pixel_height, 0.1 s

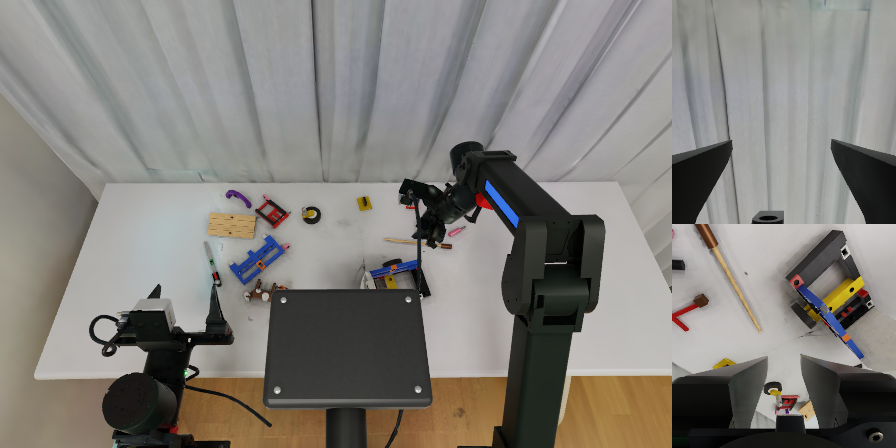R 180 722 426, -42 91 4, -40 -15 -90, 30. L -238 579 229, -1 7 100, -100 0 -1, 84. Camera 852, 0 85 52, 100 0 0

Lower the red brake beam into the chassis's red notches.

R423222117491545486501
